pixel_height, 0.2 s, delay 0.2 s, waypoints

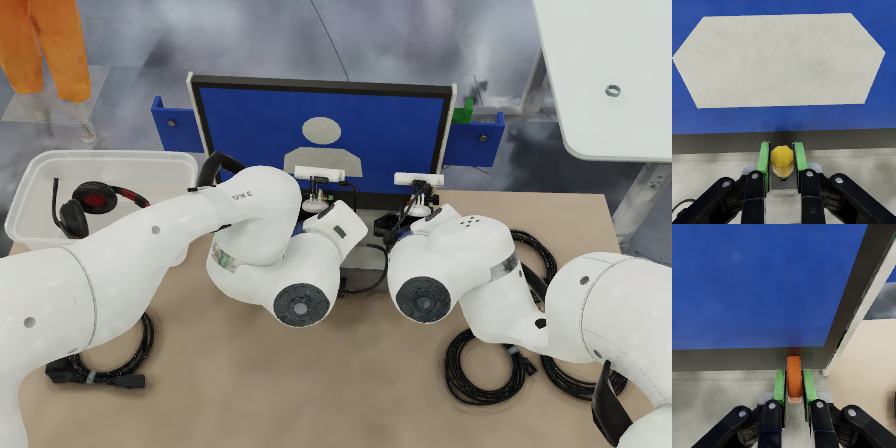R 135 891 650, 6 57 82, 100 0 -7, 14. L -26 859 654, 5 49 87, 100 0 -6, 20. Camera 1009, 0 82 58, 100 0 0

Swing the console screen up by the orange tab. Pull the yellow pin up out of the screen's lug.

R410216118499499501486 L313217169500500501480
